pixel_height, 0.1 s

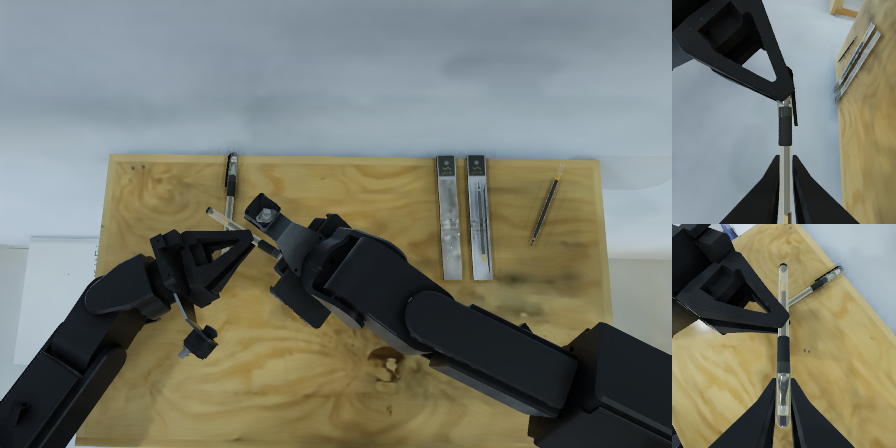R -58 691 121, -48 84 26, 59 9 81, 11. L -114 713 149, 89 -13 43, 21 97 -15, 10. Camera 826, -1 97 23, 100 1 0

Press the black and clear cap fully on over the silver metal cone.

R287260135500500500489 L245241115500501499490
